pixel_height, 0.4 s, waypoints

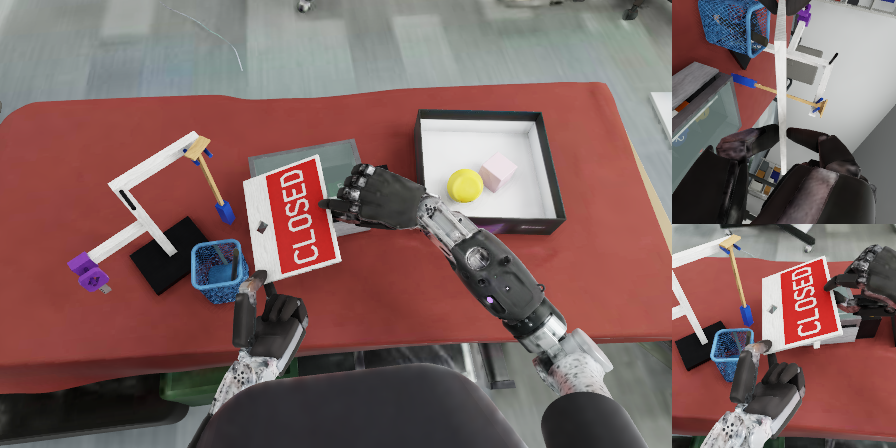R -23 553 317, -92 27 28, -33 -93 -18, 4, tips 19 22 140, 19 55 142, 4 36 88, -12 31 84, -31 31 83. L -111 603 231, -19 -9 98, 35 92 15, 5, tips 14 29 138, 12 58 142, 15 37 84, 30 31 80, 47 27 75. Camera 766, -1 89 46, 100 1 0

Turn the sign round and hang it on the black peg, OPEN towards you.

R322206213500500500496 L263274163500500500527t500492502i501510503
